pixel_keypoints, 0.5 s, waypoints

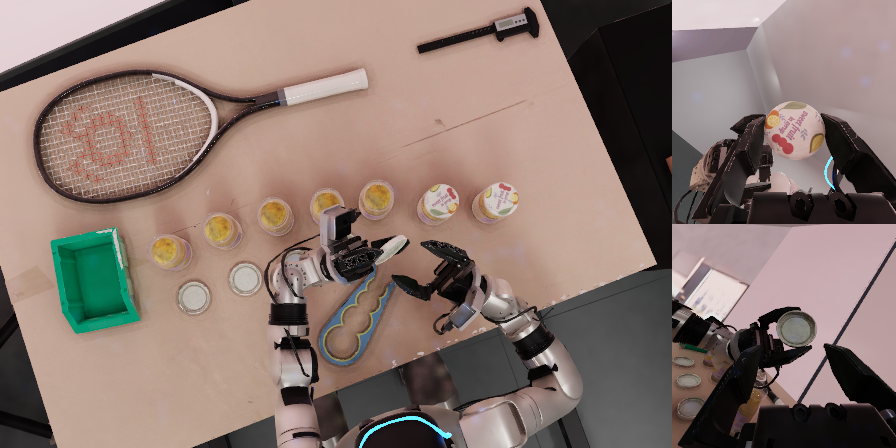R 116 59 1129, -84 -35 -42, 54 -68 -50, 72. L 79 34 1098, 67 -26 -69, -63 28 -72, 59. Camera 1392, 0 -10 -99

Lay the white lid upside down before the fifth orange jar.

R638594498562581497598525500 L500562502542545507567526498
